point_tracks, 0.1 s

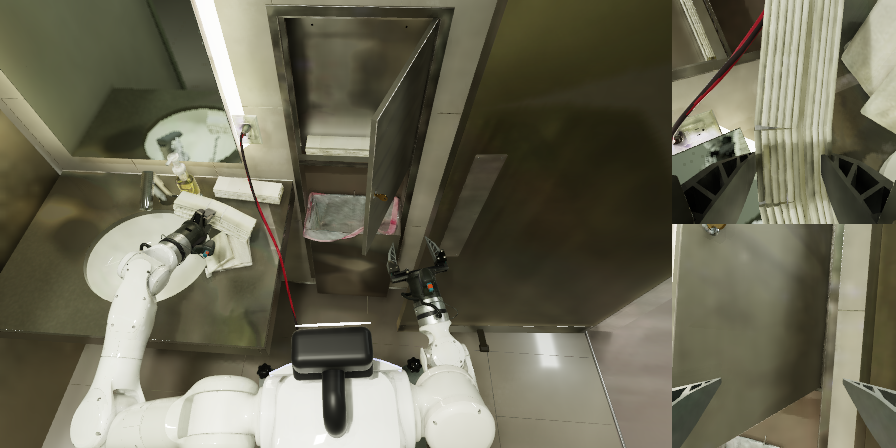R 195 52 1035, -21 -91 37, 98 -22 3, 84. L -374 -19 1177, 27 -45 85, -39 76 52, 45. Camera 1101, -2 -56 -83
0: (423.4, 287.6, 0.990)
1: (390.8, 248.0, 1.033)
2: (429.2, 239.4, 1.036)
10: (187.6, 236.8, 1.075)
11: (208.9, 226.0, 1.194)
12: (213.8, 209.4, 1.160)

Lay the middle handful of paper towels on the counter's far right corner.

10: (183.1, 232.0, 1.095)
11: (205.4, 217.0, 1.204)
12: (207.0, 211.9, 1.194)
